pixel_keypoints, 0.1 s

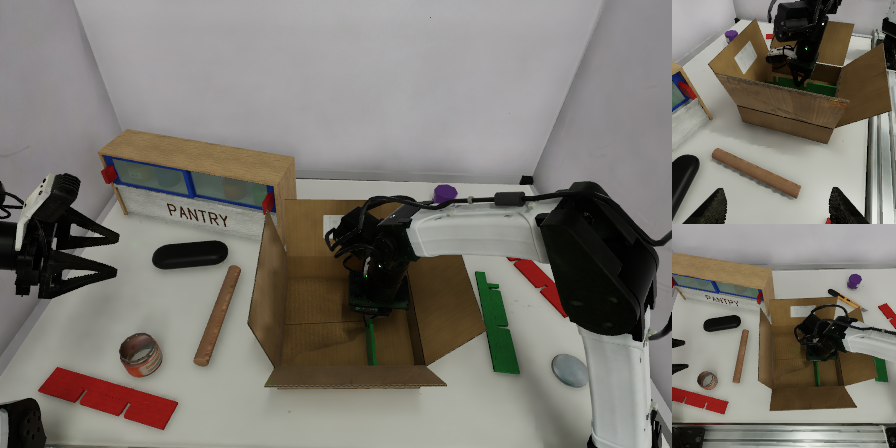R 62 165 765, -12 64 76, -99 -8 -8, 5. L -302 40 548, 85 13 51, 32 65 -69, 64. Camera 678, 2 -74 -67

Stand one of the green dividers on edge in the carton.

R541583493539631497529631499 L160531500272582497276512502
